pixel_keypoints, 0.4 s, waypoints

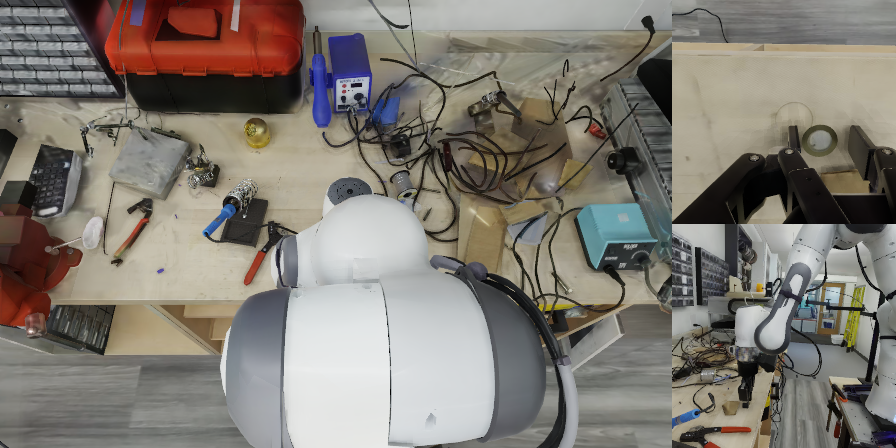R 21 110 980, 0 46 89, -100 0 0, 41. Camera 936, 0 -45 -89

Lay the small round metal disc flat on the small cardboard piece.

R511541505522573505498573505
